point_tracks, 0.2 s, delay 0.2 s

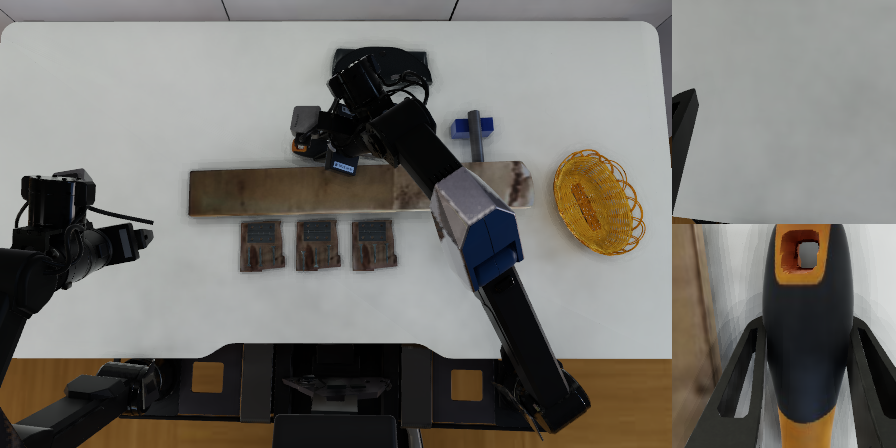R -26 -129 843, -56 4 83, 13 -98 14, 33. L -322 25 724, -4 -11 99, 98 -18 2, 94. Camera 840, 0 -14 -99
0: (363.0, 134.6, 0.744)
1: (318.3, 163.3, 0.840)
2: (322.6, 133.3, 0.847)
10: (76.1, 255.5, 0.605)
11: (154.2, 234.1, 0.725)
12: (76.4, 248.1, 0.723)

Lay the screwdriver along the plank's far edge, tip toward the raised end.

0: (361.7, 135.6, 0.746)
1: (318.3, 160.5, 0.843)
2: (321.6, 138.1, 0.849)
10: (76.1, 255.5, 0.605)
11: (154.4, 234.1, 0.726)
12: (76.3, 248.2, 0.723)
